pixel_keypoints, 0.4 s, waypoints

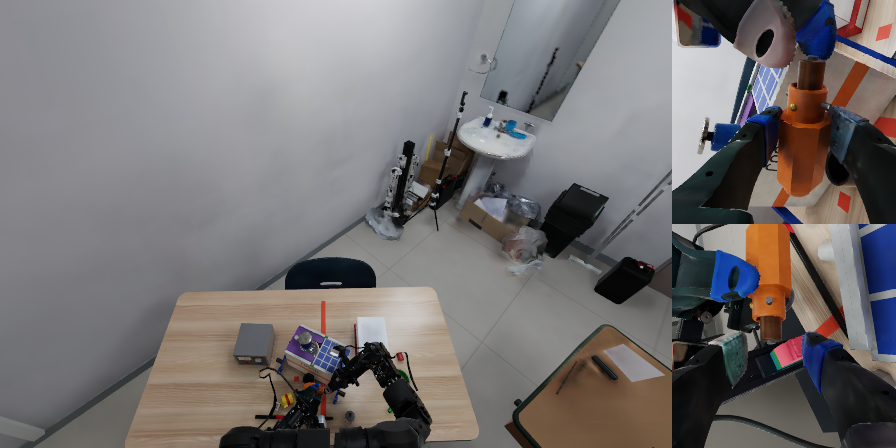R -16 544 980, -72 69 13, 40 26 88, 34. L -59 555 988, 59 -39 71, 20 92 34, 30. Camera 1222, 2 -70 -71

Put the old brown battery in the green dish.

R519713504490750505496747496 L458795500483751495482745505
